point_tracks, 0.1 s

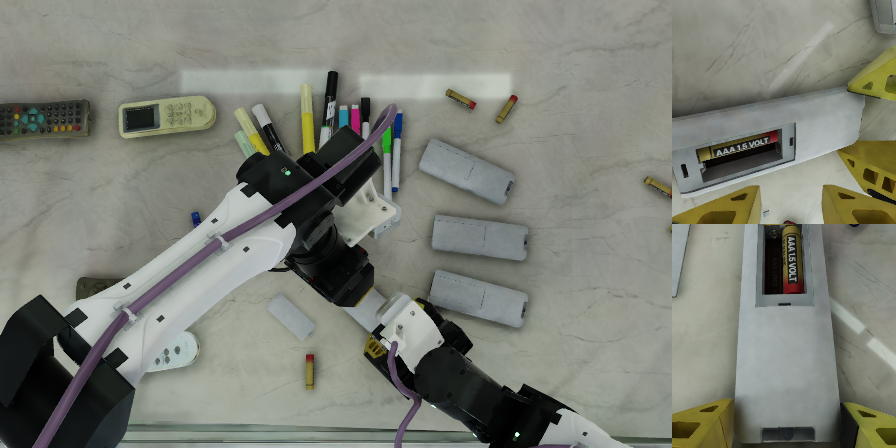R 68 129 823, -53 -38 76, 70 -71 13, 44. L 10 70 785, 31 45 84, 68 51 -53, 26. Camera 847, -1 -20 -98
0: (453.7, 380.6, 0.732)
1: (372.7, 345.5, 0.819)
2: (407.9, 308.2, 0.827)
10: (310.3, 239.1, 0.685)
11: (357.7, 293.2, 0.773)
12: (331.6, 271.8, 0.797)

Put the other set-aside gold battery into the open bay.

0: (453.7, 380.6, 0.732)
1: (375.4, 342.7, 0.819)
2: (405.3, 310.9, 0.826)
10: (300.9, 249.1, 0.674)
11: (348.6, 298.1, 0.767)
12: (320.3, 277.2, 0.789)
